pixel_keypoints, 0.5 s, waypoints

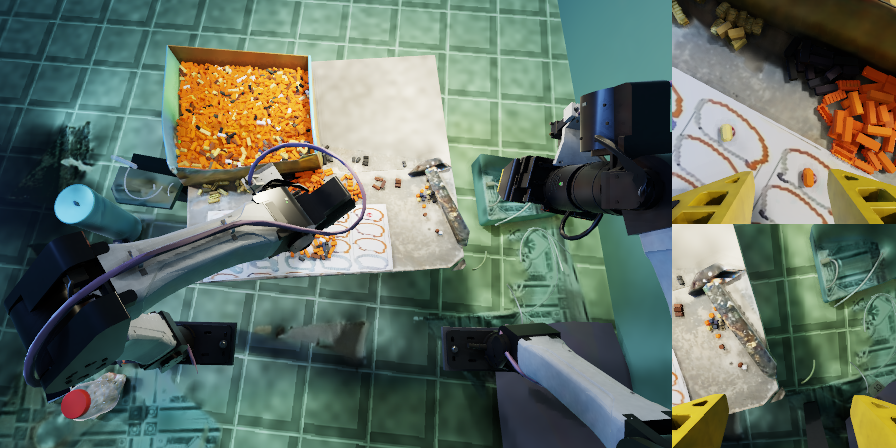R 304 -55 530, 6 -10 99, 98 21 -4, 63. L -104 -26 689, -24 -22 95, 84 -54 9, 38. Camera 725, -1 -25 -97

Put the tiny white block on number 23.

R693472622644461598681485594 L407494459425460470388494461
